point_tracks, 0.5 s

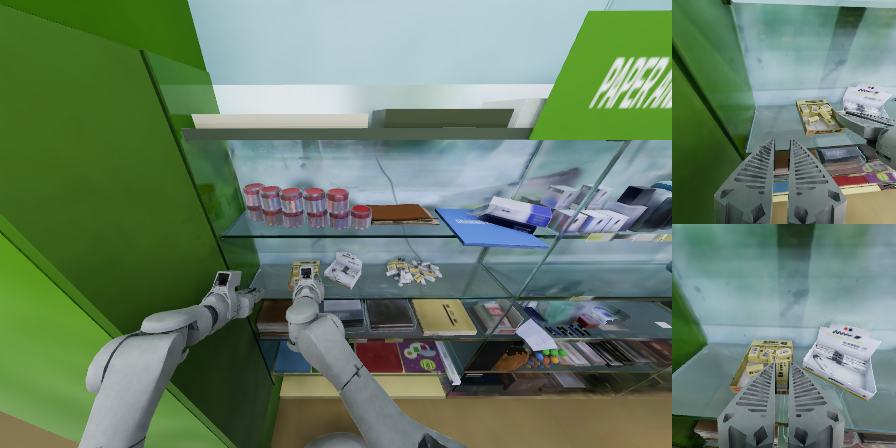R -99 215 765, -6 -5 100, 100 -4 6, 21. L -279 238 670, 8 11 99, 100 5 -8, 25. Base. Camera 638, 0 -87 -50
0: (309.3, 288.2, 0.645)
1: (306.5, 277.1, 0.764)
2: (316.6, 276.6, 0.766)
10: (237.7, 300.9, 0.551)
11: (263.8, 291.3, 0.668)
12: (251.8, 290.3, 0.672)
base: (0.000, 0.000, 0.000)

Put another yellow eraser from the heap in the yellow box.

0: (309.9, 291.1, 0.661)
1: (305.6, 280.4, 0.780)
2: (319.1, 279.7, 0.783)
10: (237.7, 300.9, 0.551)
11: (263.8, 291.4, 0.668)
12: (251.7, 290.4, 0.671)
base: (0.000, 0.000, -0.001)
